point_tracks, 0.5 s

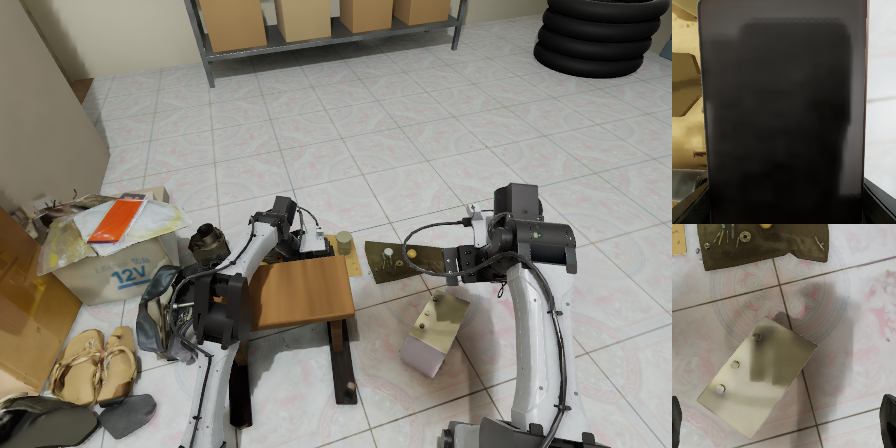R 268 89 675, 3 26 96, 100 -7 -1, 98. L -91 104 1026, 35 43 84, 16 85 -50, 66. Camera 877, -4 -70 -72
0: (499.5, 259.3, 0.559)
1: (442.8, 271.2, 0.675)
2: (503.3, 267.3, 0.674)
10: (286.6, 243.6, 0.926)
11: (307.1, 272.1, 1.005)
12: (303.7, 246.1, 1.048)

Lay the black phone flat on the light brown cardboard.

0: (499.5, 259.3, 0.559)
1: (442.8, 271.2, 0.675)
2: (503.2, 267.3, 0.674)
10: (288.4, 247.8, 0.942)
11: (308.2, 275.1, 1.021)
12: (305.8, 251.1, 1.061)
